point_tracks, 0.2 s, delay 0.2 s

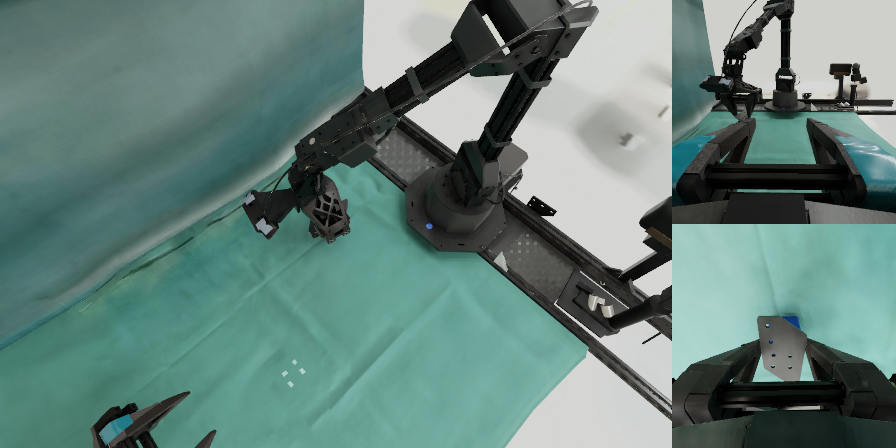R -28 -5 721, 4 45 89, -51 -76 41, 46. L -181 242 455, 71 -69 11, 68 65 -34, 56. Camera 689, 0 -47 -89
0: (316.3, 189.1, 0.614)
1: (330.1, 234.2, 0.708)
2: (313.8, 208.9, 0.734)
10: (116.2, 491.7, 0.442)
11: (208.2, 443.2, 0.442)
12: (175.1, 393.0, 0.468)

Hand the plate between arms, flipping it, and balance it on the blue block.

0: (316.8, 192.7, 0.628)
1: (329.2, 234.0, 0.725)
2: (315.8, 213.6, 0.747)
10: (116.1, 491.6, 0.442)
11: (208.3, 443.3, 0.442)
12: (174.8, 392.7, 0.468)
